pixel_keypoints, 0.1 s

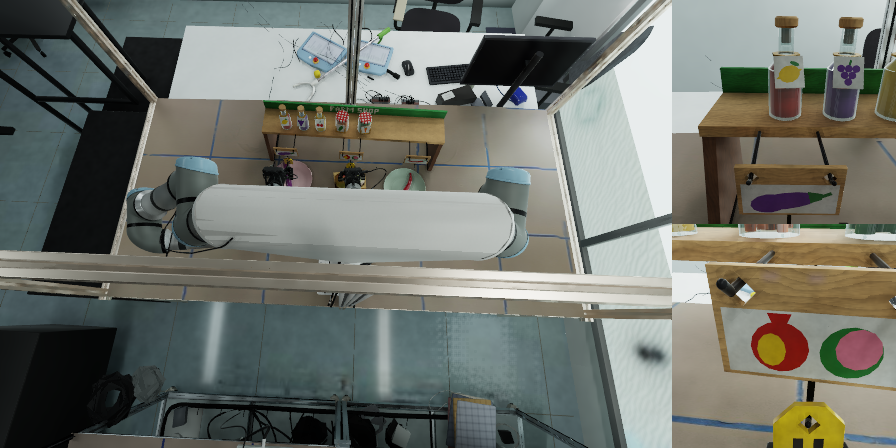R 76 -290 1574, -4 -68 73, 100 -6 0, 44. L -262 -289 1439, 6 -77 64, 100 6 -3, 62. Camera 1540, -1 -29 -96

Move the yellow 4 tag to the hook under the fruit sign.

R516437501510418501519417501 L441436500455411500437410500
